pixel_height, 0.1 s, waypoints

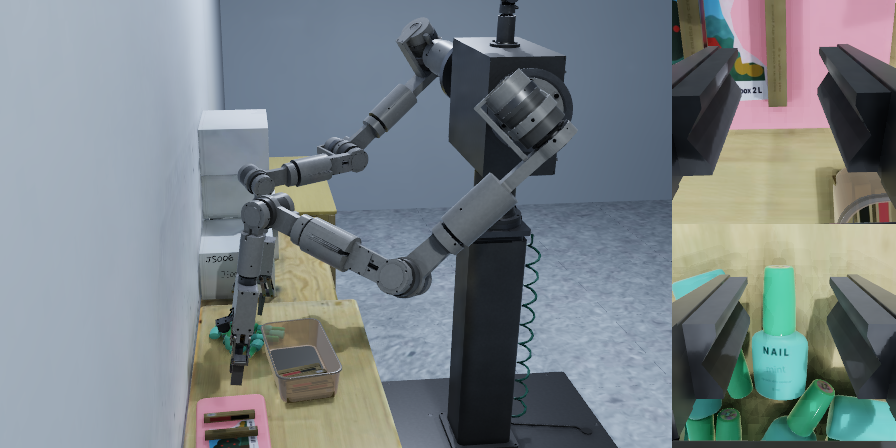R -225 937 1911, -12 99 3, 99 12 1, 35. L -206 852 1438, -15 99 -2, -16 0 99, 34. Camera 972, 0 34 94, 100 0 0

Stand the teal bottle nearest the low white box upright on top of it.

R250312025501500499486 L236373119501500501501
